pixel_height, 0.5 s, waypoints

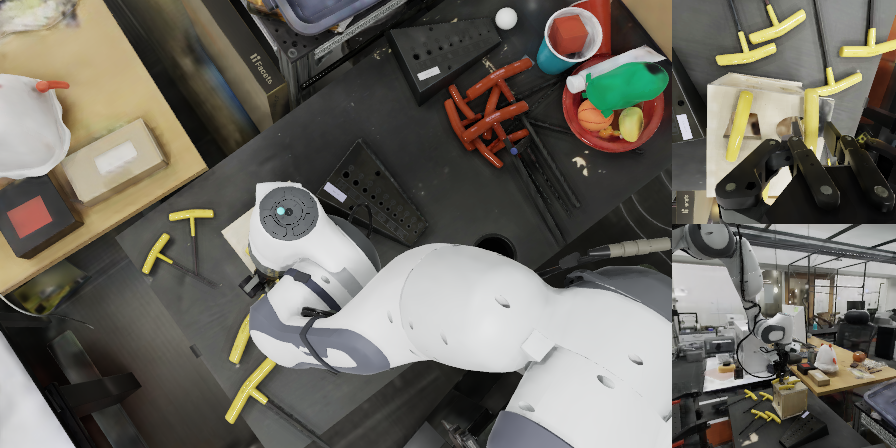R -82 1223 92, -11 99 -12, -68 -17 -71, 32. Camera 1387, 1 99 14, 100 -1 0

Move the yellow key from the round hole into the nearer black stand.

R272270160500501500499
